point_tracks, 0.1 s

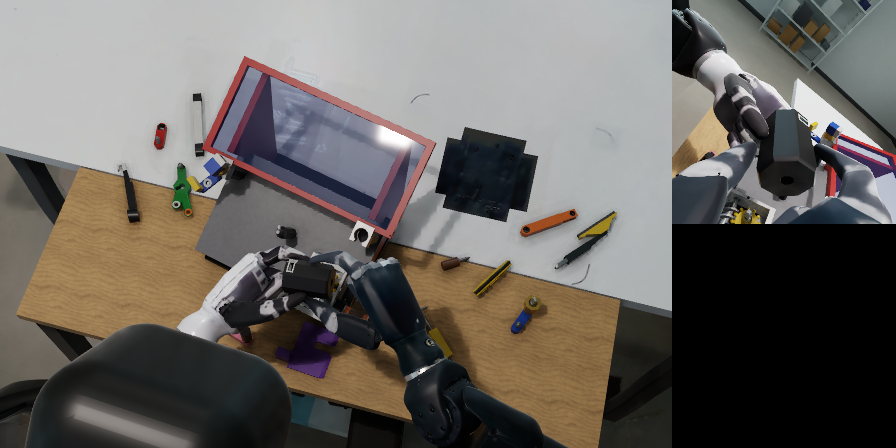R -27 70 1127, -87 -19 45, 8 -96 -25, 43, tips 2 84 170, 1 145 182, -12 97 120, -32 101 120, -51 103 119. L -38 69 1137, 90 0 -44, 23 -85 47, 38, tips -14 105 157, -14 164 162, 5 116 106, 20 117 104, 41 119 105. Camera 1315, 0 -41 -91
0: (403.7, 305.1, 1.073)
1: (311.8, 306.4, 1.135)
2: (315.7, 257.0, 1.119)
3: (0.002, 0.084, 0.170)
4: (0.001, 0.145, 0.182)
5: (-0.012, 0.097, 0.120)
6: (-0.032, 0.101, 0.120)
7: (-0.051, 0.103, 0.119)
10: (221.4, 278.2, 1.190)
11: (310.5, 259.8, 1.151)
12: (299.0, 301.7, 1.123)
13: (-0.014, 0.105, 0.157)
14: (-0.014, 0.164, 0.162)
15: (0.005, 0.116, 0.106)
16: (0.020, 0.117, 0.104)
17: (0.041, 0.119, 0.105)

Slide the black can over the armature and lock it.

0: (404.3, 304.8, 1.071)
1: (312.2, 305.3, 1.133)
2: (315.8, 257.9, 1.118)
10: (221.3, 278.1, 1.189)
11: (306.8, 273.1, 1.141)
12: (302.8, 287.6, 1.132)
